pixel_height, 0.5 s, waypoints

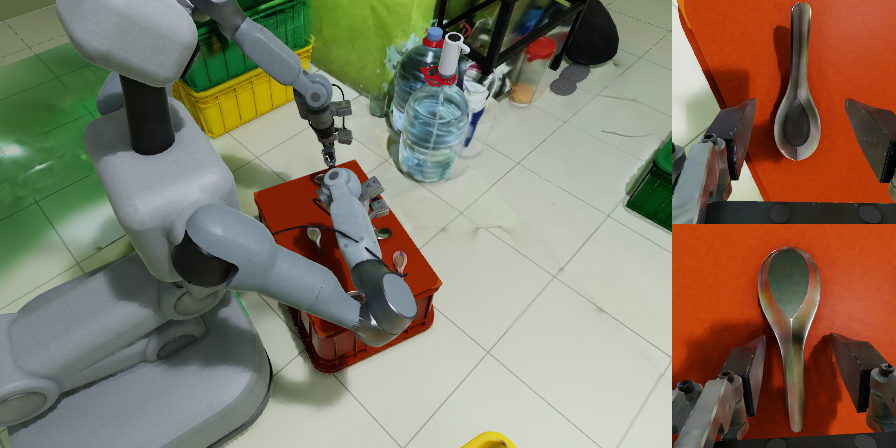R 110 1061 774, 33 93 16, 42 1 -91, 43. L -12 1006 1016, 15 99 1, 9 0 -100, 58. Camera 1318, 0 79 61, 100 0 0

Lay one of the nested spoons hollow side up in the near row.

R373231291500500500502 L326171295500500500501
